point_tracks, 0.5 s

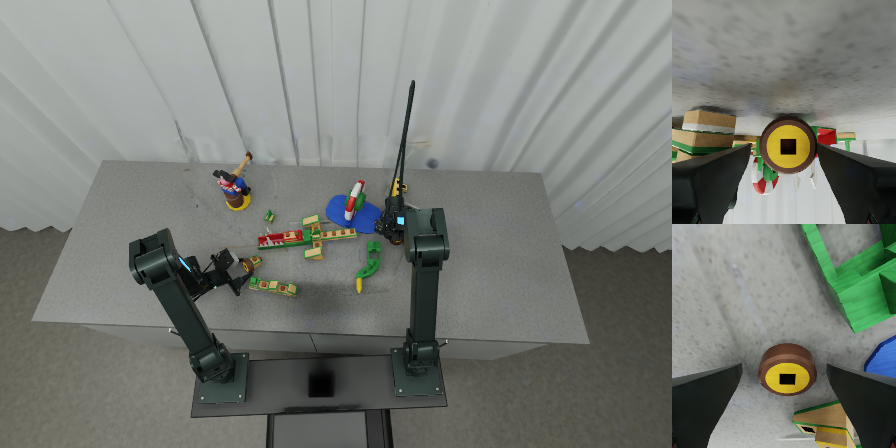R 218 53 1232, 16 27 95, -83 -49 28, 77. L -308 148 1169, 67 -24 70, -62 -69 37, 61. Camera 1137, -1 -46 -89
0: (397.2, 230.4, 1.118)
1: (408.9, 245.6, 1.219)
2: (385.0, 232.1, 1.246)
10: (212.8, 279.7, 1.085)
11: (239.3, 258.8, 1.184)
12: (251.8, 276.3, 1.154)

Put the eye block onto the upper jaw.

0: (397.0, 230.4, 1.123)
1: (403.3, 242.4, 1.230)
2: (389.3, 234.5, 1.245)
10: (213.8, 279.1, 1.089)
11: (241.6, 260.8, 1.184)
12: (250.4, 272.8, 1.164)
